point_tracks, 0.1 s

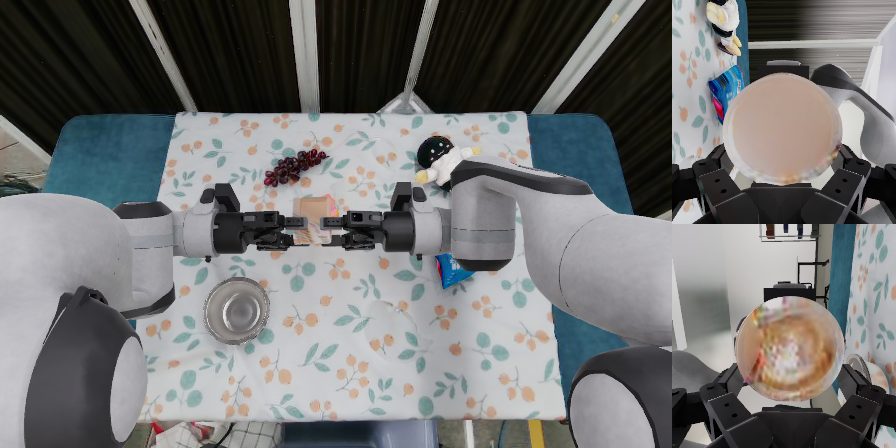R -21 16 725, -100 1 -2, -1 36 93, 85. L -57 16 724, 100 -1 1, 1 -37 -93, 80. Camera 865, 0 -36 -93
0: (390.4, 231.8, 0.727)
1: (323.6, 222.3, 0.676)
2: (324.6, 242.0, 0.774)
10: (237.8, 233.3, 0.722)
11: (302.7, 222.4, 0.677)
12: (306.2, 241.7, 0.770)

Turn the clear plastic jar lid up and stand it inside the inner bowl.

0: (391.9, 232.6, 0.727)
1: (325.2, 223.0, 0.676)
2: (326.0, 242.6, 0.774)
10: (236.3, 233.3, 0.721)
11: (302.1, 226.8, 0.695)
12: (304.2, 238.4, 0.751)
